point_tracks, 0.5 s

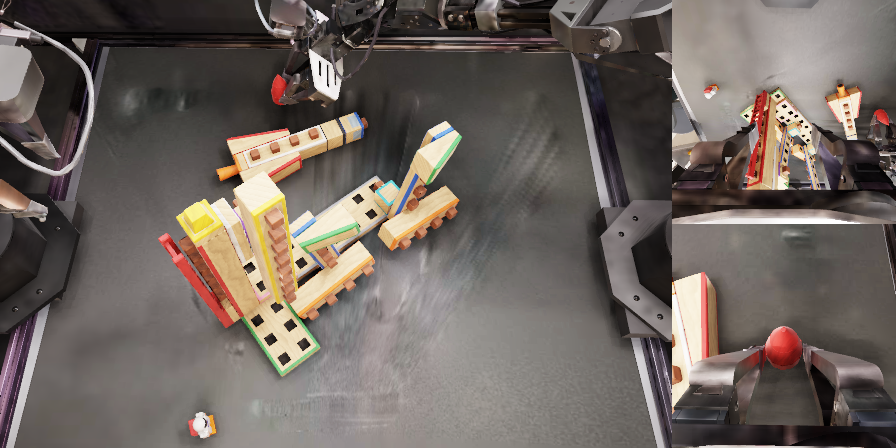R -83 -214 850, -70 33 64, -3 -90 43, 30. L -280 -41 504, 31 39 87, -1 -91 41, 53. Camera 729, 0 -41 -91
0: (336.6, 50.5, 0.774)
1: (284.2, 103.1, 0.840)
2: (284.5, 78.5, 0.861)
10: (-85.3, 107.7, 0.400)
11: (49.5, 147.6, 0.519)
12: (32.5, 215.5, 0.489)

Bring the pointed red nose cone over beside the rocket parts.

0: (331.1, 55.4, 0.783)
1: (279.0, 98.5, 0.855)
2: (279.2, 88.6, 0.863)
10: (-85.4, 107.7, 0.400)
11: (49.7, 147.2, 0.519)
12: (32.5, 215.7, 0.489)
